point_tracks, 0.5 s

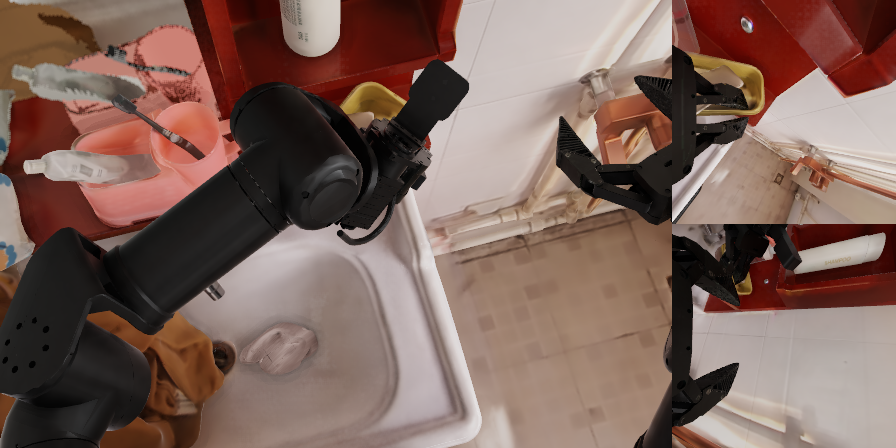R 274 -147 812, -45 -73 51, 88 -46 11, 95. L 88 -106 949, 23 -26 94, 79 61 -2, 14. Camera 902, 0 -31 -95
0: (661.3, 165.6, 0.751)
1: (542.6, 113.0, 0.806)
2: (631.2, 66.2, 0.818)
10: (389.9, 158.0, 0.837)
11: (415.9, 149.1, 0.949)
12: (394.7, 132.7, 0.950)

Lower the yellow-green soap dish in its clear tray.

10: (388.5, 157.7, 0.837)
11: (409.8, 144.8, 0.949)
12: (397.4, 135.2, 0.949)
